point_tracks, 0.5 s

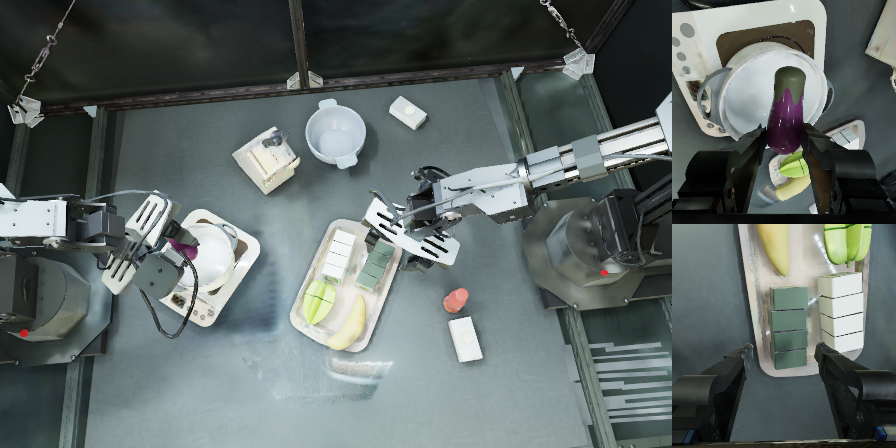R 88 56 807, -25 38 89, -87 -50 -3, 54. L -236 45 754, 44 23 87, 54 -84 -5, 26. Camera 849, -1 -37 -93
0: (415.9, 231.3, 0.699)
1: (406.6, 267.9, 0.808)
2: (369.1, 246.2, 0.806)
10: (124.4, 236.4, 0.649)
11: (194.6, 240.0, 0.752)
12: (179.4, 264.3, 0.755)

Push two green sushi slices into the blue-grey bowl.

0: (379.0, 241.8, 0.735)
1: (393.6, 273.3, 0.840)
2: (355.7, 255.8, 0.853)
10: (177.8, 231.9, 0.681)
11: (205.3, 251.7, 0.796)
12: (198.5, 261.7, 0.790)
